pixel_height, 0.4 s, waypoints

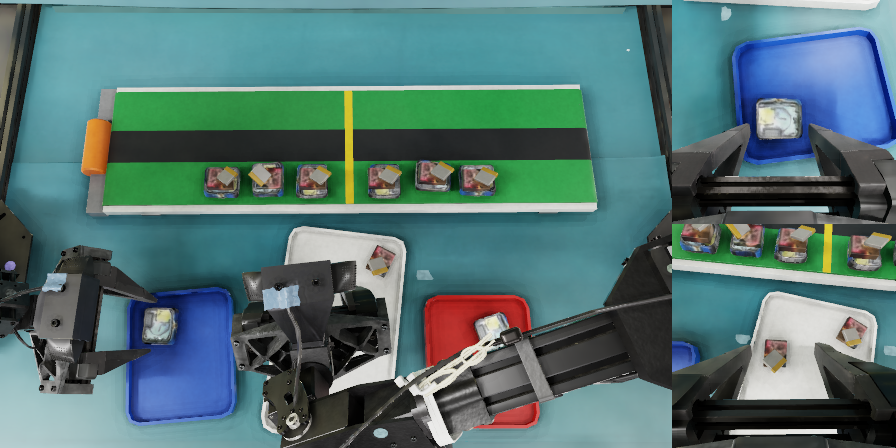R -29 617 107, -5 71 71, 99 -3 10, 54. L -225 659 73, 66 75 -1, -3 1 -100, 52. Camera 685, 0 96 28, 100 0 0

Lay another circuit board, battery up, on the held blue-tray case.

R304293066500504503501 L146325026499499499499
